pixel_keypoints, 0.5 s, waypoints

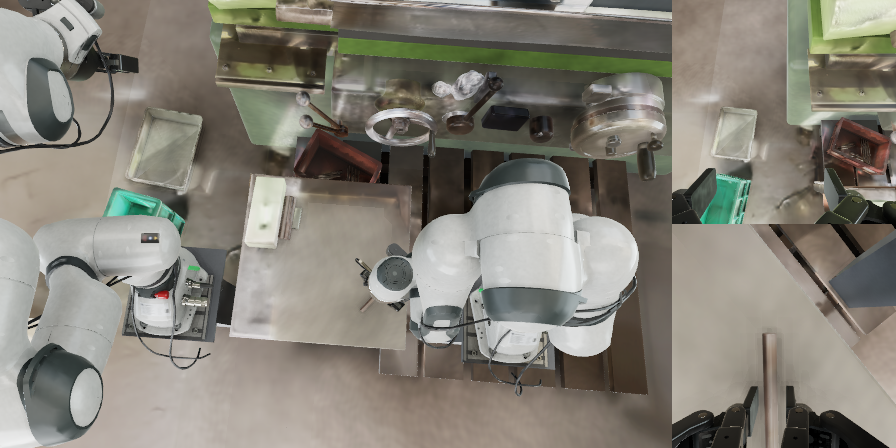R 117 187 1218, 1 25 97, 70 69 -18, 27. L -442 -311 883, 3 -24 97, 100 8 -1, 89. Camera 1242, 1 -26 -97

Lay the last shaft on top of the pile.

R546597500536597500546612501 L242254500306268500249261500
